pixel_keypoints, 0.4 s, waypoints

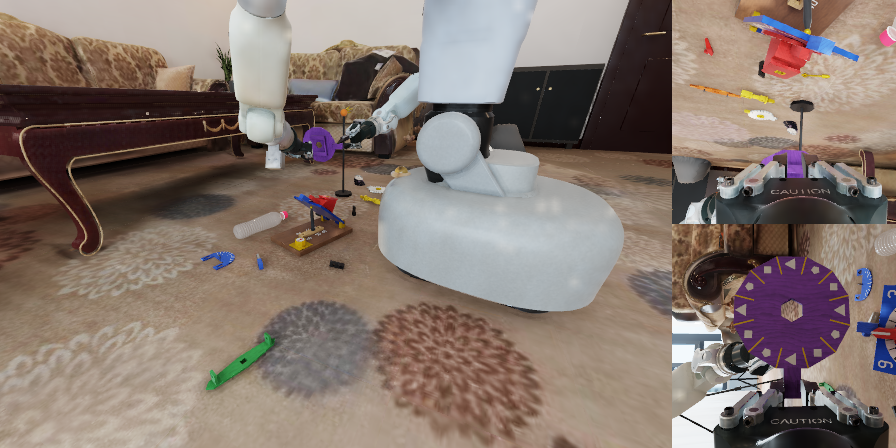R 12 -273 965, -61 50 -61, 11 82 56, 18. L -86 -215 917, 28 7 96, -96 -4 28, 16. Camera 474, 0 -91 -41

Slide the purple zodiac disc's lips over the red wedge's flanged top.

R532368455511397491512404485 L461408446462443445480444445
